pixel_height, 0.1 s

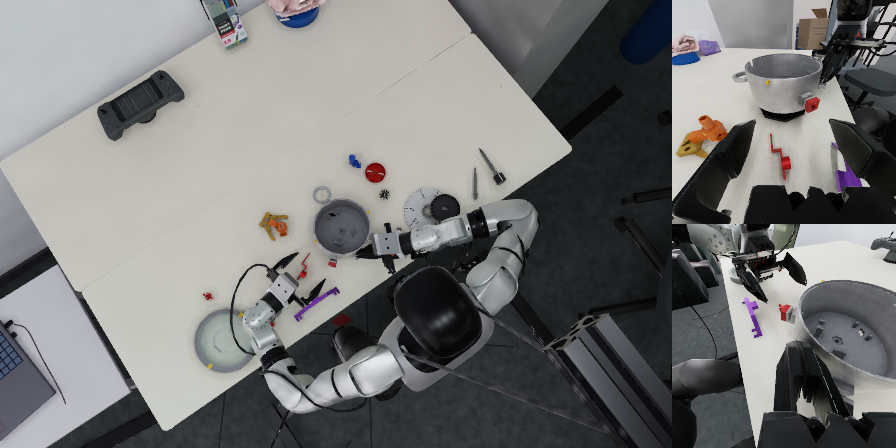R 47 1365 202, -89 43 -16, -17 1 99, 0. L -74 1370 168, 68 26 68, 71 -1 -71, 81. Camera 1440, -1 98 20, 100 1 0

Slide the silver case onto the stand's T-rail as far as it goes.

R361254075500500500500 L309270070500500500501
